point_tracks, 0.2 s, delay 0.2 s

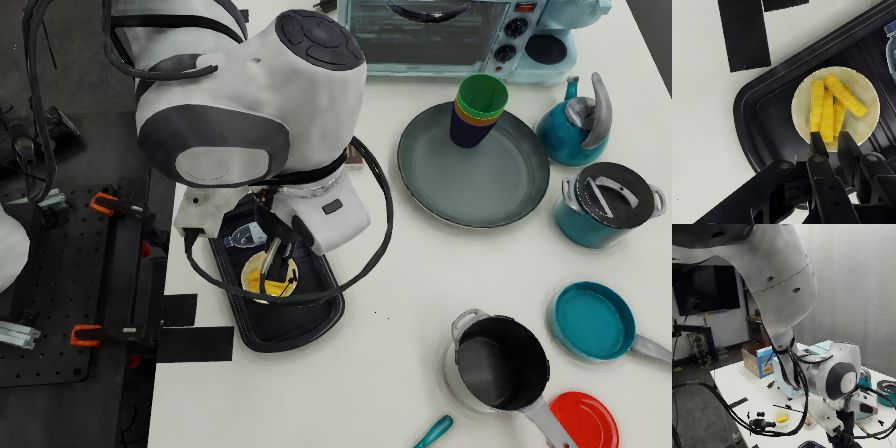R -78 53 626, -20 55 81, 11 -81 58, 16. Camera 692, 1 -44 -90
0: (287.4, 211.9, 0.529)
1: (274.4, 275.9, 0.616)
2: (279.4, 252.3, 0.636)

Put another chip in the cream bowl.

0: (292.9, 213.6, 0.530)
1: (277.3, 277.0, 0.617)
2: (281.6, 253.3, 0.637)
